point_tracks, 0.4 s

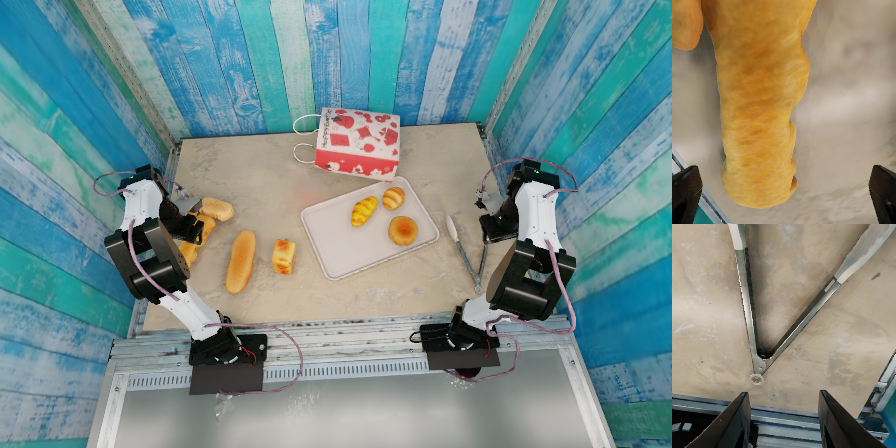R 412 39 939, 2 50 86, 96 -24 12, 34. L -423 39 1003, 3 51 86, 96 22 -16, 84. Camera 980, -2 -49 -87
0: (510.5, 215.0, 0.835)
1: (482.7, 241.4, 0.936)
2: (501.2, 236.5, 0.942)
10: (167.1, 215.2, 0.900)
11: (202.4, 241.9, 0.994)
12: (169.5, 233.8, 1.011)

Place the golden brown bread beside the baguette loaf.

0: (510.5, 215.1, 0.835)
1: (482.7, 241.5, 0.936)
2: (501.3, 236.6, 0.942)
10: (164.8, 212.8, 0.897)
11: (199.7, 240.4, 0.991)
12: (167.7, 229.9, 1.010)
